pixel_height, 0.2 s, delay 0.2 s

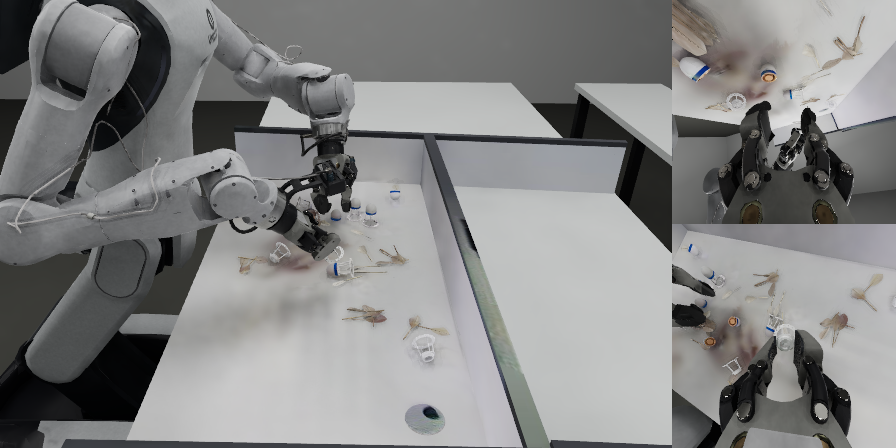R -13 542 916, 65 66 38, 37 15 -92, 23. L -3 555 1085, 5 86 -52, 94 -22 -27, 40. Camera 653, 0 48 88, 100 0 0

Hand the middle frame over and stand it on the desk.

R323266085481490518477 L329217078517492513499
